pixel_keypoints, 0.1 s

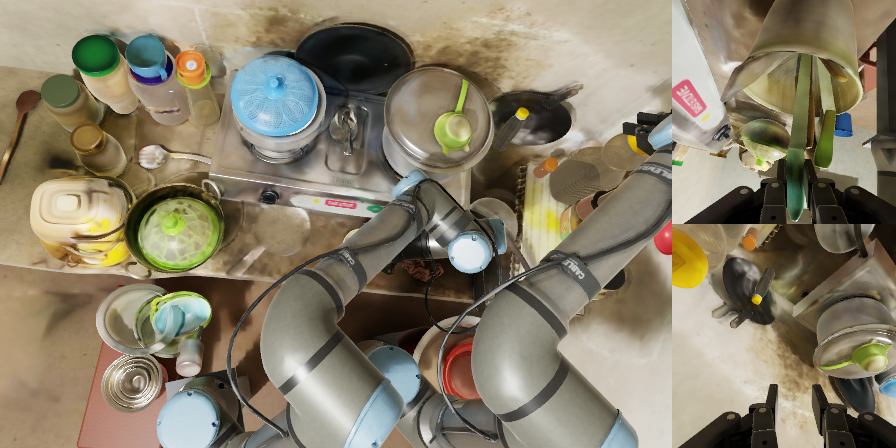R 540 -180 849, -42 -36 83, -83 53 -19, 33. L 44 54 1076, -91 11 39, 9 99 -6, 17. Camera 1203, 11 -27 -96

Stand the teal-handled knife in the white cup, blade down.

R864371500808341499789361500 L570529508520543508519529507
